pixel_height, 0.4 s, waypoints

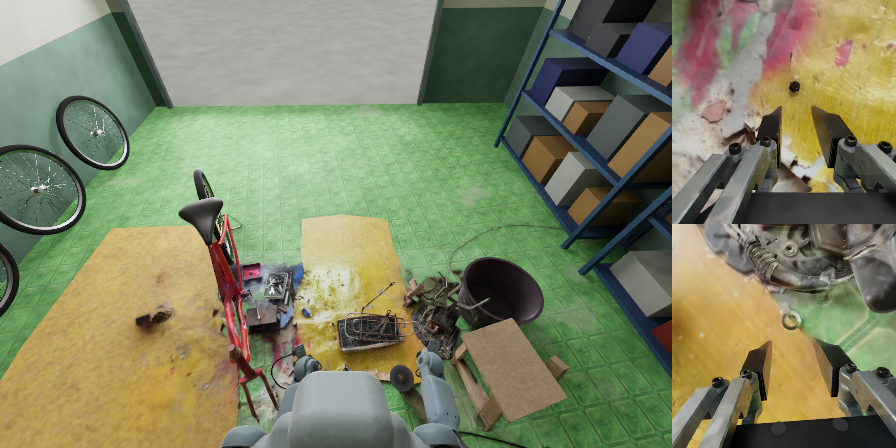R 426 1502 481, 21 90 39, 89 0 -46, 38. L -179 1500 468, -18 90 40, 91 0 41, 26. Camera 1548, -1 74 67, 100 1 0

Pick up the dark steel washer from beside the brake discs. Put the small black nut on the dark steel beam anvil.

R425354007501500502500 L301357009500512500499
